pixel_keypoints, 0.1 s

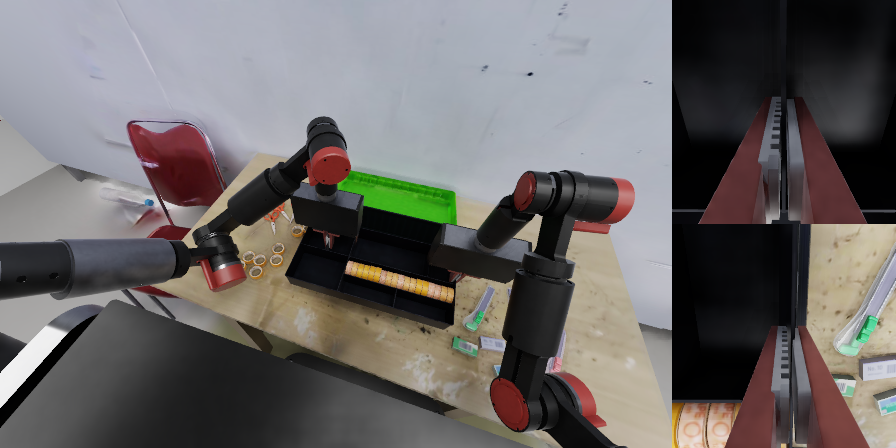R 254 112 579, 6 51 86, 95 23 -20, 2. L -15 43 652, 2 63 78, 95 23 -20, 2. Base. Head 18 52. Camera 660, -1 -62 -78

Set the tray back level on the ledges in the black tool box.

R640535516615570512622572514 L494471513498522513492520510 B500500500 E500499
